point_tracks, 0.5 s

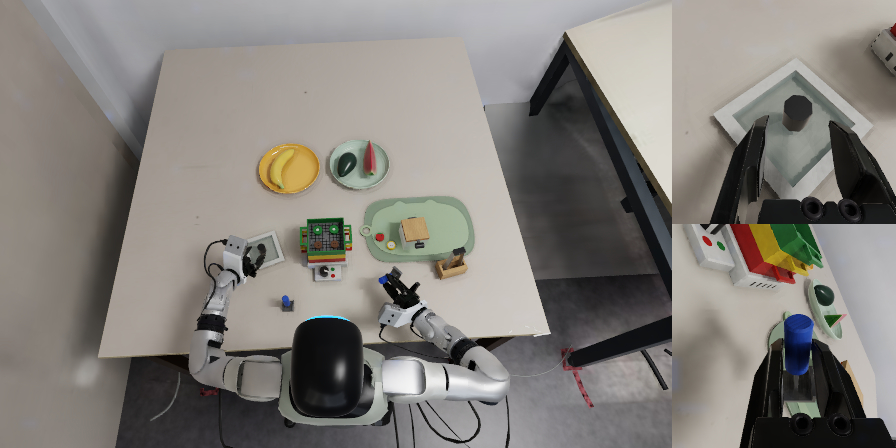R 134 146 1060, -57 -61 54, 36 -78 -51, 18. L -226 80 1147, 36 -46 81, 91 36 -20, 41. Camera 1095, -1 -47 -88
0: (418.1, 312.9, 0.995)
1: (383.9, 284.6, 1.070)
2: (389.9, 274.4, 1.050)
10: (232.6, 275.8, 1.050)
11: (266.0, 256.0, 1.141)
12: (247.3, 248.0, 1.153)

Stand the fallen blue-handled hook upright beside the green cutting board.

0: (411.5, 318.8, 0.995)
1: (384.6, 281.6, 1.060)
2: (390.5, 277.2, 1.055)
10: (232.6, 275.7, 1.050)
11: (266.2, 256.1, 1.141)
12: (247.2, 247.8, 1.153)
